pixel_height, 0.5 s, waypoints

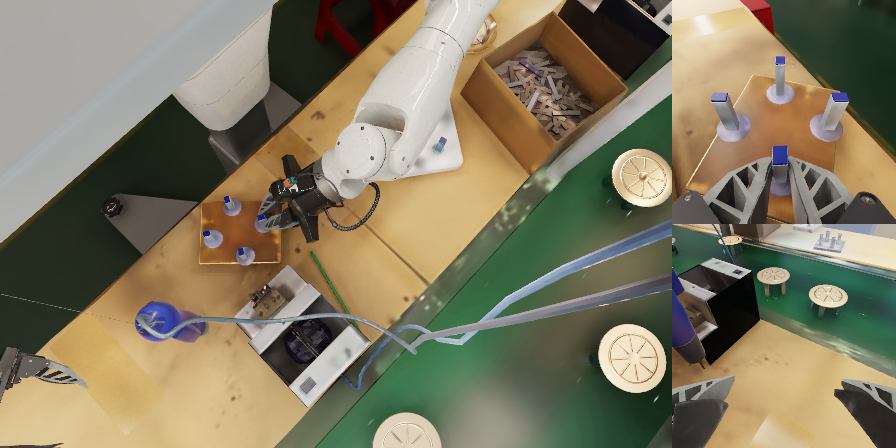R -353 751 -73, 78 60 -17, -23 2 -97, 79. L -122 907 231, -71 67 -21, -28 0 96, 10. Camera 968, 0 97 24, 100 0 0

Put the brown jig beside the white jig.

L328175070499490500490
